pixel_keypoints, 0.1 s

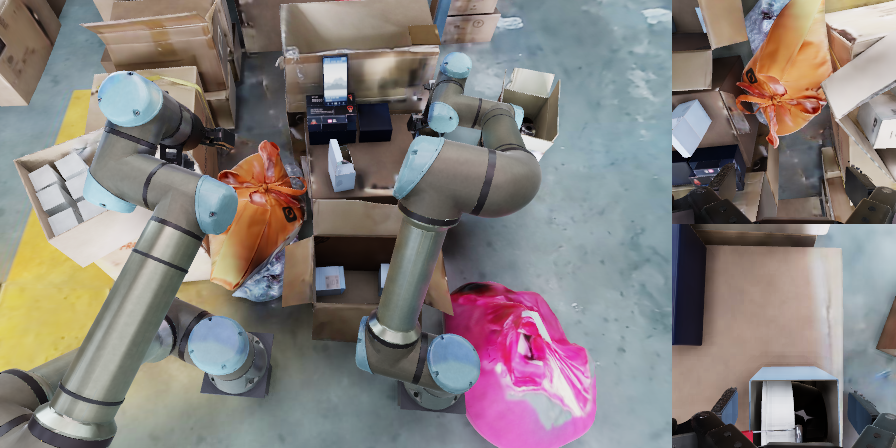R 297 -288 1302, -2 36 93, 100 -6 5, 88. L -278 -173 863, 3 0 100, -100 -7 3, 88. Camera 1403, 1 -49 -87

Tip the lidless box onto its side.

R603330476576363480609361480
